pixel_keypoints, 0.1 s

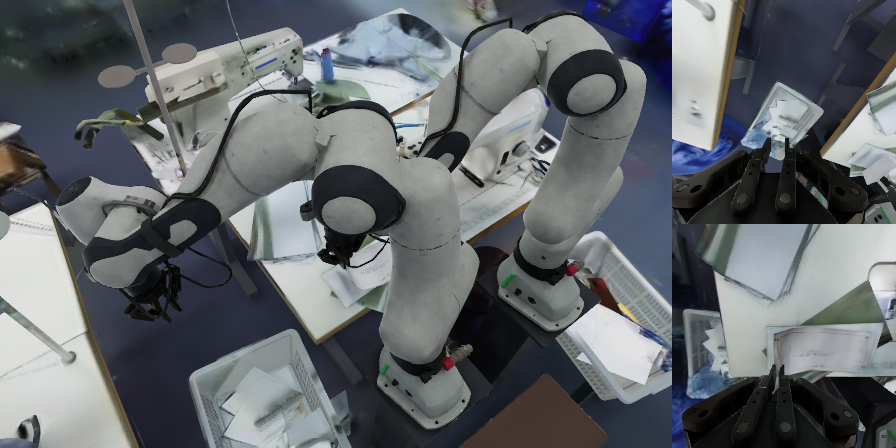R 21 97 1189, 8 64 76, 81 -49 32, 8. L -354 188 1021, 22 68 70, 52 -69 51, 25. Camera 1121, -1 -60 -80

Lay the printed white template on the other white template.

R488535509490580510497573508 L308580500344616502328645499
